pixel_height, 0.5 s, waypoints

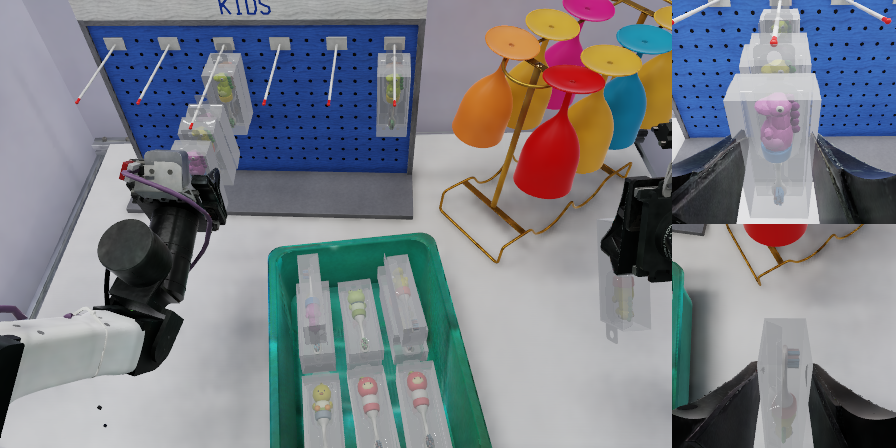R 303 477 372, -5 53 84, 100 1 6, 30. L -215 510 535, 7 -22 97, 100 1 -7, 47. Camera 751, -3 76 65, 100 4 0

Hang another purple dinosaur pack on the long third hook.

R629240274501500500486 L195168248502500499488
